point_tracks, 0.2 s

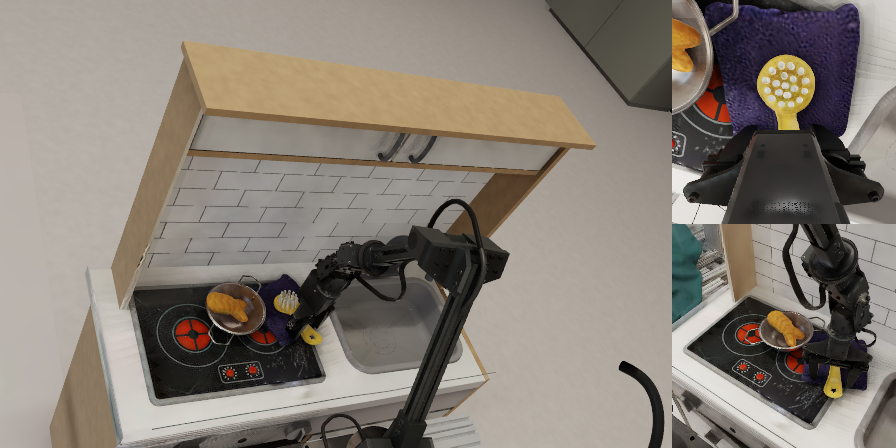R -50 159 1095, -42 65 64, 65 -28 71, 47. Camera 912, 42 -63 -65
0: (336.4, 279.4, 1.019)
1: (289.8, 332.9, 1.071)
2: (318.6, 316.8, 1.119)

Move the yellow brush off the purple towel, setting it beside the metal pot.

0: (335.9, 278.7, 1.021)
1: (298.5, 326.8, 1.088)
2: (309.3, 321.0, 1.106)
